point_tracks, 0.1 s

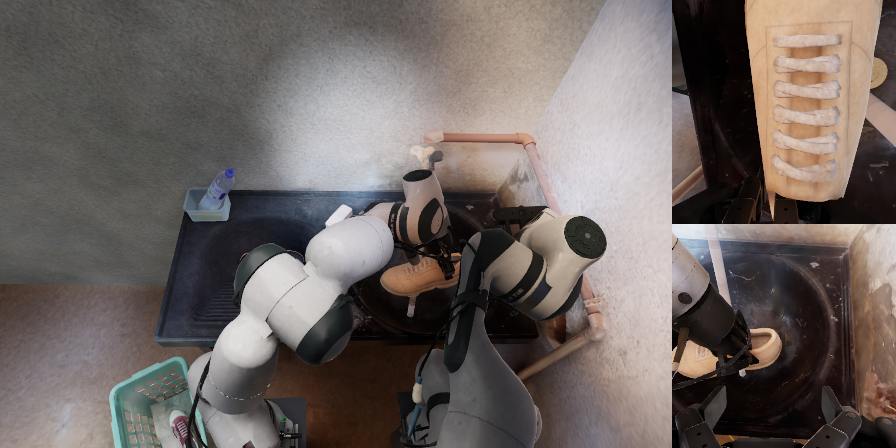R 379 87 947, -1 19 98, 100 -4 2, 89. L 319 144 1125, 36 74 57, -11 -57 82, 11. Camera 1102, -1 -55 -84
0: (516.6, 254.7, 0.829)
1: (471.1, 261.1, 0.946)
2: (516.1, 259.3, 0.948)
10: (438.7, 244.5, 1.057)
11: (445.6, 270.9, 1.138)
12: (449.3, 278.1, 1.113)

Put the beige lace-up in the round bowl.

0: (516.3, 254.0, 0.828)
1: (470.7, 260.7, 0.945)
2: (515.8, 258.9, 0.947)
10: (439.3, 249.4, 1.095)
11: (446.0, 274.5, 1.175)
12: (448.0, 279.3, 1.160)
